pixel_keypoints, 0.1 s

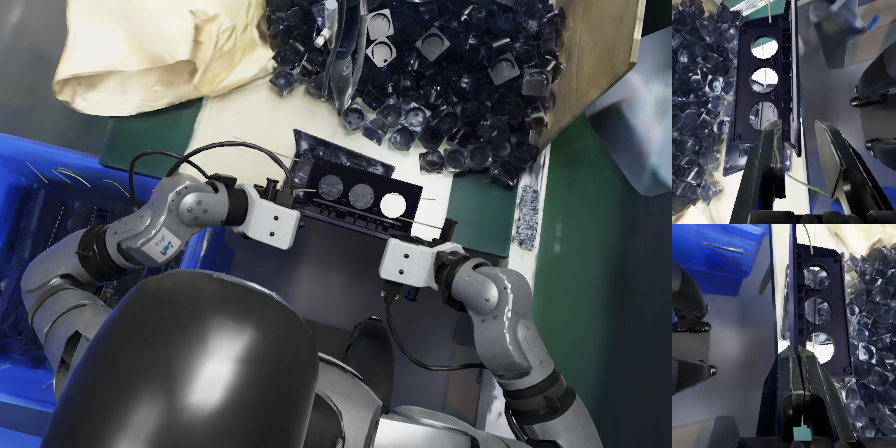R 84 23 610, -53 -32 79, 26 -94 -20, 2. L -50 -14 615, 71 6 70, -27 94 19, 25. Camera 757, -1 -23 -97

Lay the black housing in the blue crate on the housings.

R622576500558533499561515501 L396475508466505506473465507
